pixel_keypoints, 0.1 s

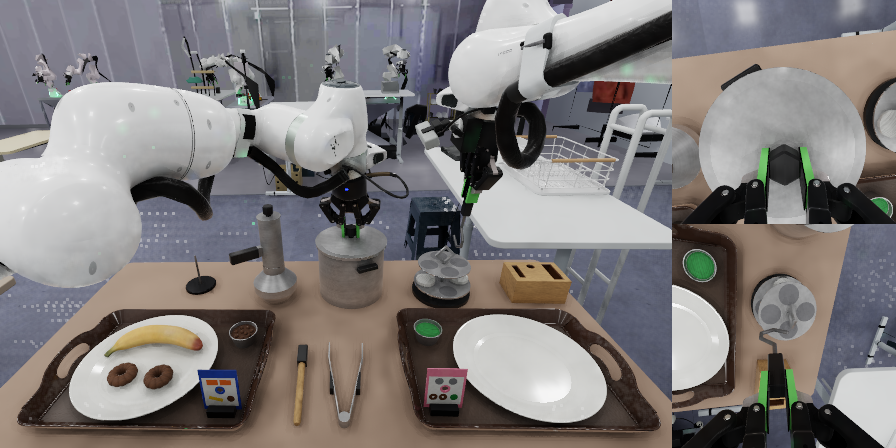R 270 -60 729, -1 80 60, -10 -60 79, 17. L 35 16 858, 6 76 65, 99 5 -14, 29. Camera 555, -2 -90 -43

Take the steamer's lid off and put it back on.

R649371500635459510632451491 L513448501529512499500509503
